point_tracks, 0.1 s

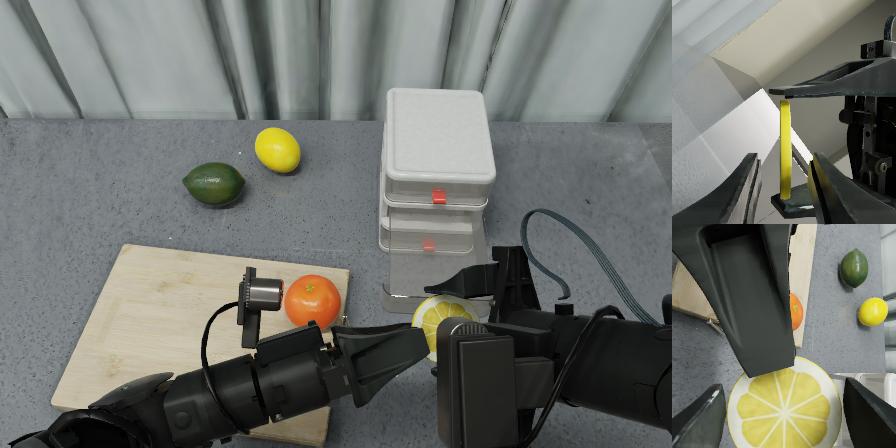R 89 87 463, -53 1 85, -4 -100 -1, 57. L 60 96 467, 95 -28 10, 9 -3 -100, 23. Camera 653, 0 -62 -78
0: (575.0, 357.5, 0.361)
1: (447.2, 377.1, 0.463)
2: (443.1, 283.3, 0.463)
10: (268.5, 385.5, 0.455)
11: (414.7, 345.0, 0.446)
12: (403.3, 336.1, 0.488)

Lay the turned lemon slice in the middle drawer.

0: (575.0, 357.5, 0.361)
1: (447.1, 374.5, 0.463)
2: (443.3, 285.9, 0.463)
10: (229.8, 393.8, 0.451)
11: (375.8, 349.8, 0.444)
12: (365.7, 338.2, 0.487)
